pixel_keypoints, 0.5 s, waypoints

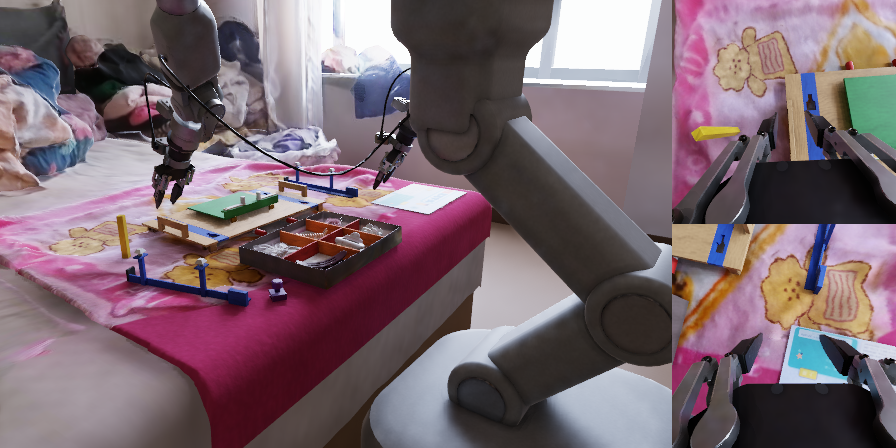R 126 -114 1541, -41 79 45, 40 -28 87, 80. L -402 -50 1262, -39 71 58, 61 -27 74, 37. Camera 466, 0 -94 -33

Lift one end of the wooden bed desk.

R571382561544435570561424565 L342410500340464498322472502
